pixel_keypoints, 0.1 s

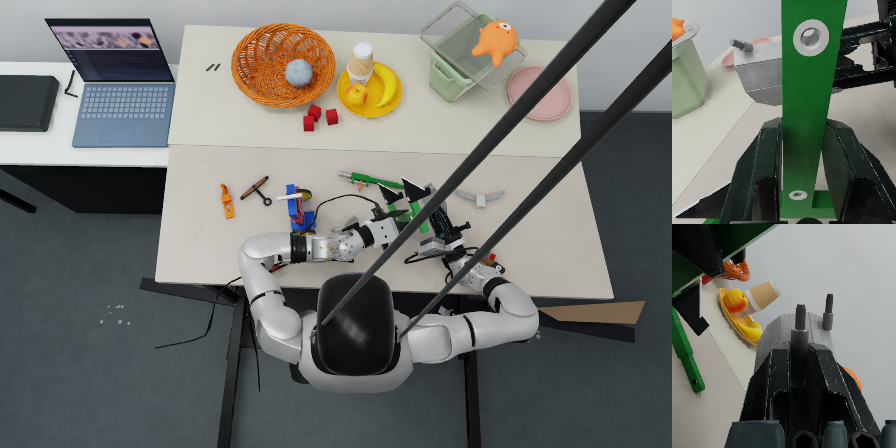R 226 -39 978, -41 -90 11, 55 -35 -76, 9. L 163 -17 972, 87 -40 30, 39 92 9, 20. Camera 1046, 1 -31 -95

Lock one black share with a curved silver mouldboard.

R624540492598472472602470475 L526521500571495499568483501
